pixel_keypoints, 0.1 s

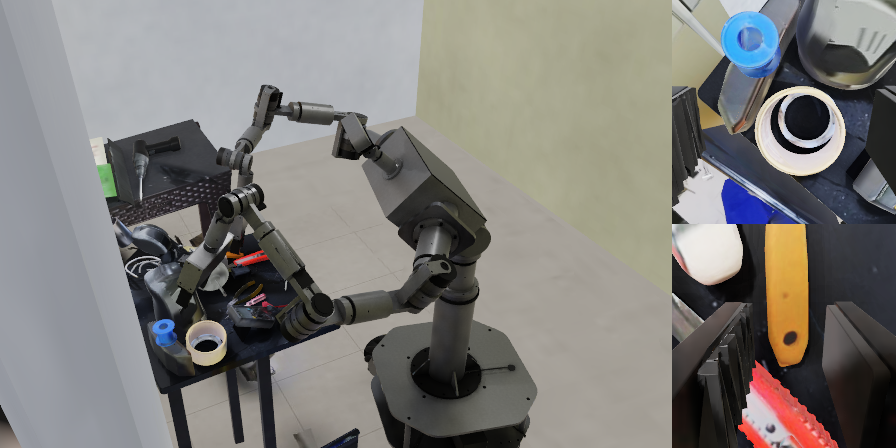R -300 66 2030, -18 80 58, 15 -56 82, 29. L -340 159 1582, -40 66 63, 36 -52 77, 68. Base. Camera 1246, 0 -83 -56

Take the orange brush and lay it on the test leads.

R406486501400539502404528499 L371553500366585498348616502 B500500500
